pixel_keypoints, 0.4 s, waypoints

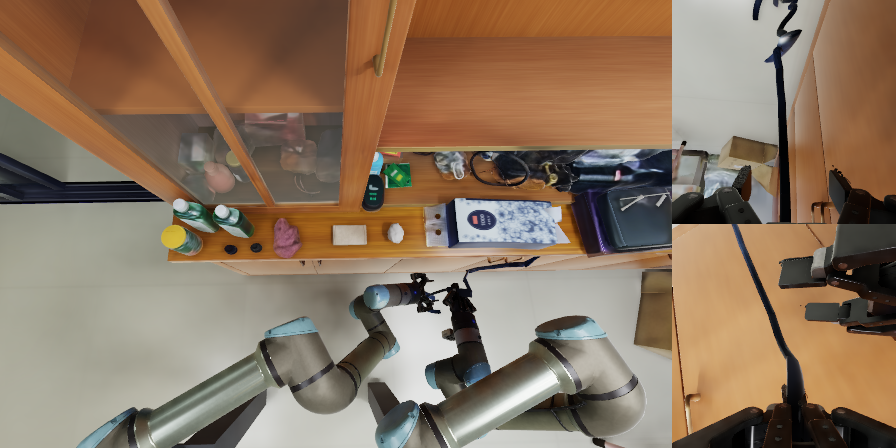R 421 224 1087, 6 -69 72, -89 -37 -28, 5. L 371 254 1170, 81 5 58, -13 -95 27, 69. Camera 926, 1 -27 -96

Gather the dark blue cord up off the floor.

R626640500620595499616594501 L585604513602587511606615515
